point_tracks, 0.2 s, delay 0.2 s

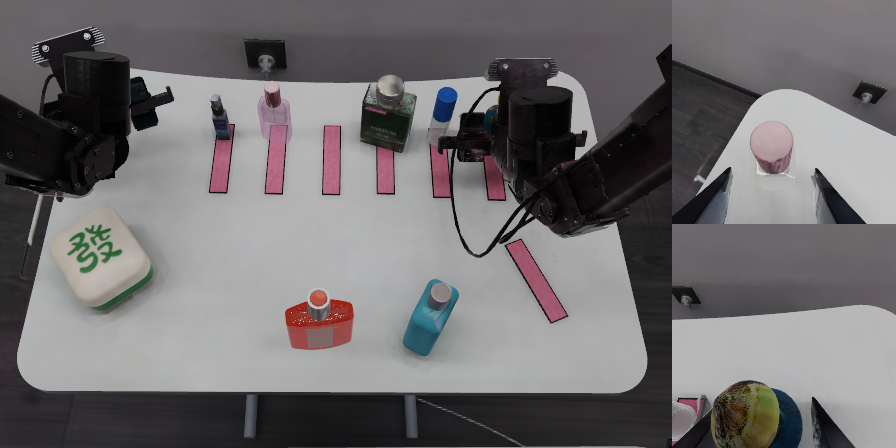R 209 -133 793, -1 -48 88, 100 -1 1, 51. L -298 -154 780, -32 -41 86, 92 -34 18, 50. Camera 691, 1 -45 -89
0: (522.6, 156.9, 0.687)
1: (469.7, 121.7, 0.792)
2: (524.0, 121.1, 0.793)
10: (101.4, 129.8, 0.677)
11: (129.4, 95.3, 0.786)
12: (75.1, 112.1, 0.774)

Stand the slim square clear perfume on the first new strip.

0: (529.0, 160.4, 0.667)
1: (473.3, 124.9, 0.773)
2: (530.0, 124.2, 0.773)
10: (101.8, 126.5, 0.695)
11: (129.2, 92.8, 0.803)
12: (76.4, 108.7, 0.791)
